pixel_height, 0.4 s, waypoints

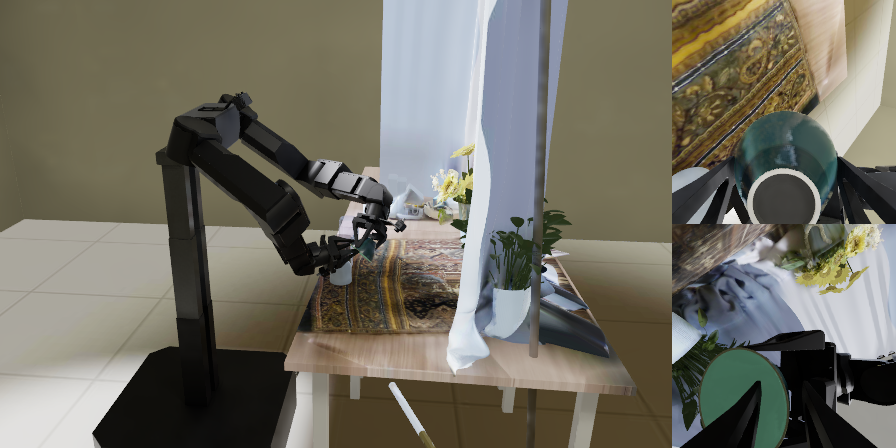R 54 668 1631, 93 -13 35, -36 -52 77, 32. L 81 664 1609, -32 76 -56, -40 -65 -65, 77. Camera 825, 0 34 94, 100 0 0

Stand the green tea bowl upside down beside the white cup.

R343250154500501499512 L364248161500500500471
